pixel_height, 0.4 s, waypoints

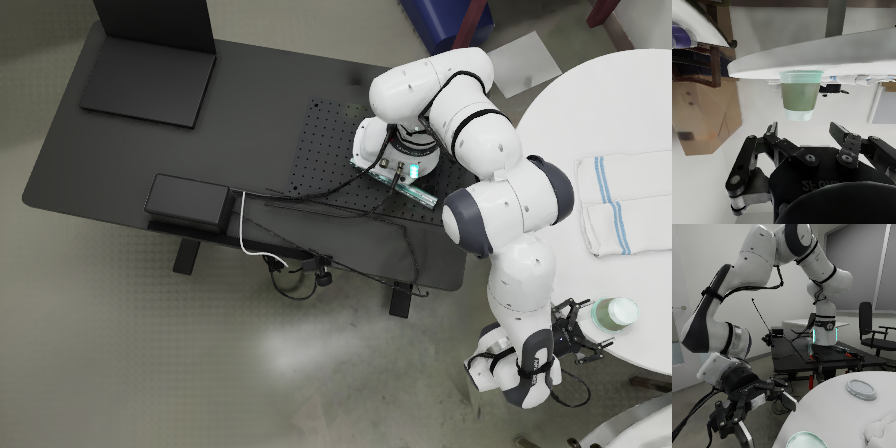R 612 1303 168, 93 0 37, -37 -1 93, 89. Camera 1391, -1 96 29, 100 1 0

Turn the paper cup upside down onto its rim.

done
